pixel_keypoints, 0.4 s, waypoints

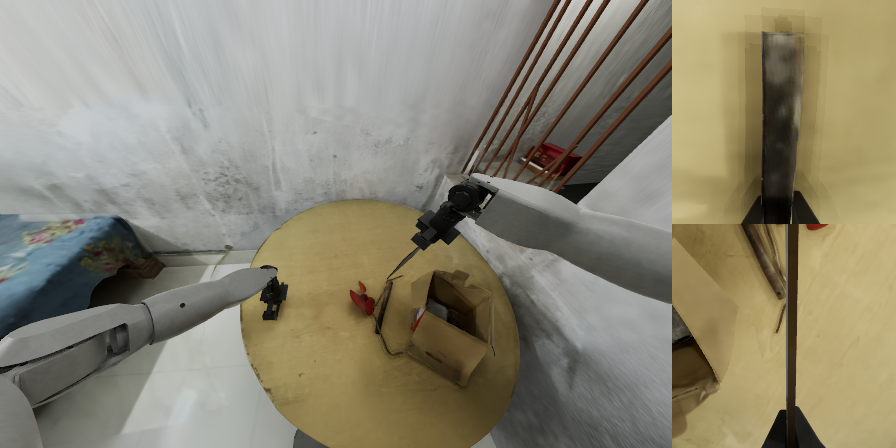R 277 60 593, -13 62 77, -62 -66 42, 3. L -251 340 824, -1 72 70, -100 2 -3, 13. Base. Camera 817, 0 -74 -67

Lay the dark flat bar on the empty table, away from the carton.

R609492501589530504585526497 L438596501442615502446615501 B500500502
